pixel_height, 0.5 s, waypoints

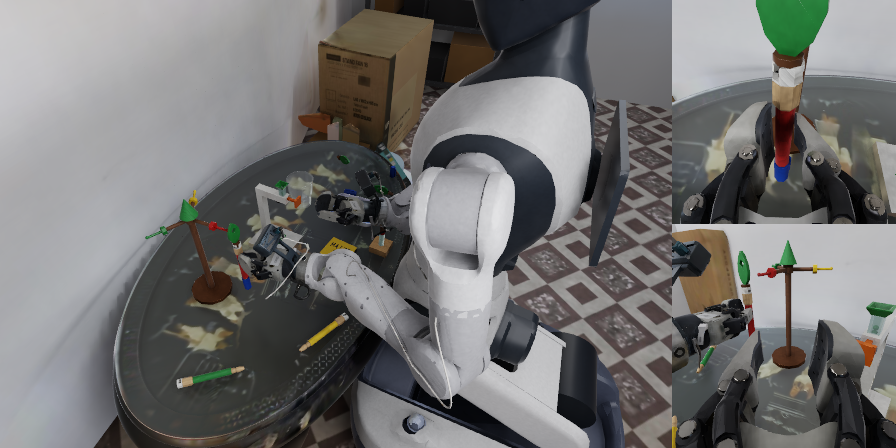R -42 708 800, -94 -26 -21, -21 1 98, 39. L -223 756 676, -96 6 28, 27 -7 96, 15. Camera 958, 0 69 72, 100 0 0

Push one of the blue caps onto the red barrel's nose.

R319209250500500500501 L240261186500500500485
